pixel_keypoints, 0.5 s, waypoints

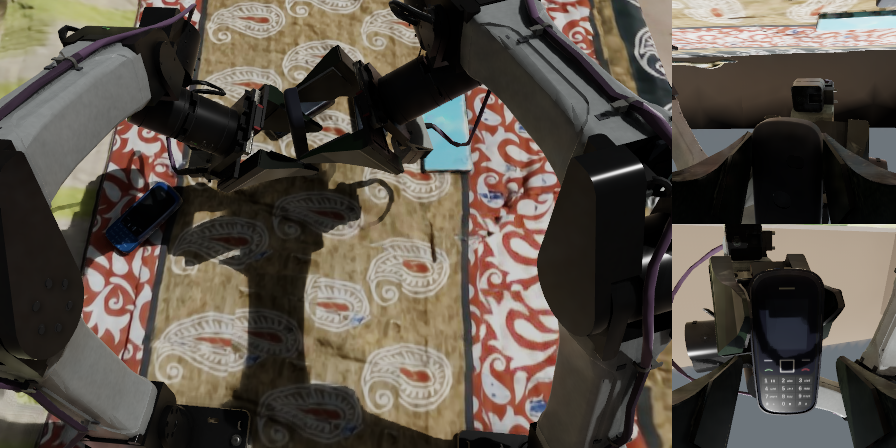R -32 -110 532, -84 37 40, 23 91 -35, 77. L -36 -91 576, 80 26 54, 9 -94 33, 53. Camera 646, -4 -35 -94

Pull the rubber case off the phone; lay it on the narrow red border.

R569292536460305494476407495 L360323460445386481442420499
